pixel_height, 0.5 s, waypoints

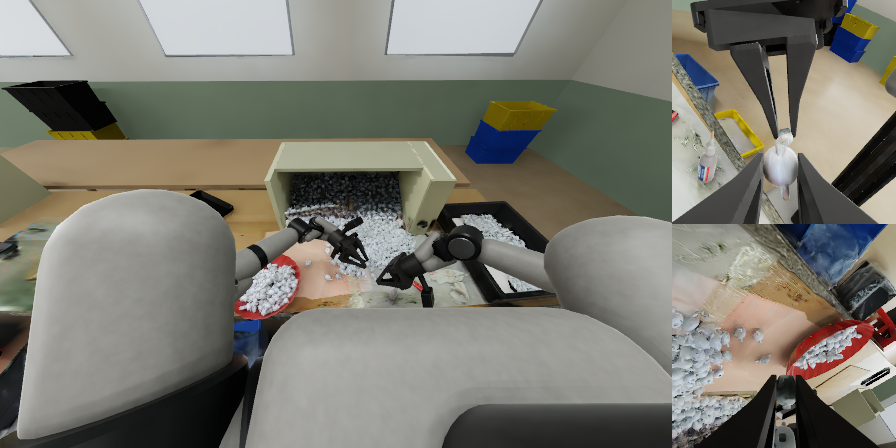R 129 507 259, -63 78 2, -55 -42 -72, 11. L 85 490 306, 71 17 -69, -62 -32 -72, 19. Base. Camera 678, 0 72 69, 100 0 0

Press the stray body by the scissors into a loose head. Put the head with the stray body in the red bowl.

R379274181499504499489 L365263189501500501481 B499500500
